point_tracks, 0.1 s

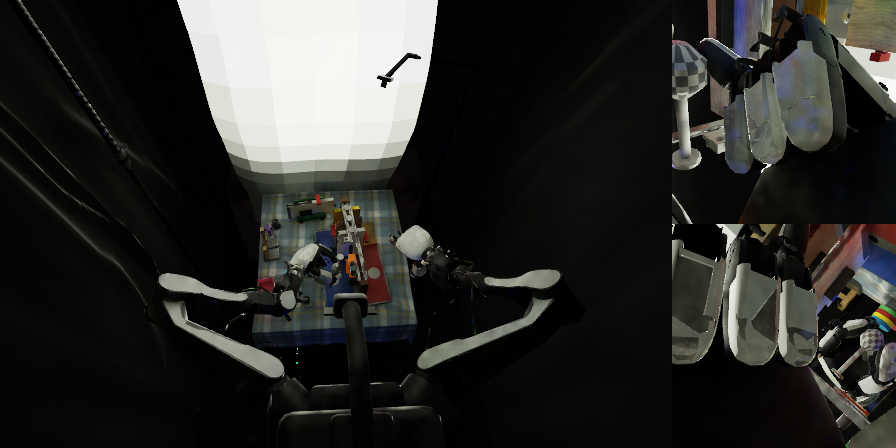R 217 100 1204, -44 46 77, 49 84 -22, 93, tips 37 135 71, 40 13 87, 26 79 3, 39 82 -12, 57 74 -22. L 3 138 1160, 95 12 30, -10 -77 63, 29, tips 23 -99 80, 24 -49 85, 19 -76 14, 35 -76 4, 52 -75 -7. Camera 1162, 1 -52 -85
0: (428.4, 239.2, 1.112)
1: (395.1, 240.3, 1.216)
2: (414.1, 270.9, 1.192)
3: (0.037, 0.135, 0.071)
4: (0.040, 0.013, 0.087)
5: (0.026, 0.079, 0.003)
6: (0.039, 0.082, -0.012)
7: (0.057, 0.074, -0.022)
10: (298.6, 265.8, 1.124)
11: (336.1, 262.5, 1.175)
12: (337.8, 276.0, 1.145)
13: (0.023, -0.099, 0.080)
14: (0.024, -0.049, 0.085)
15: (0.019, -0.076, 0.014)
16: (0.035, -0.076, 0.004)
17: (0.052, -0.075, -0.007)

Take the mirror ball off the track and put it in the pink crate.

10: (291.0, 257.6, 1.107)
11: (328.6, 262.6, 1.156)
12: (328.6, 271.0, 1.137)
13: (0.023, -0.100, 0.080)
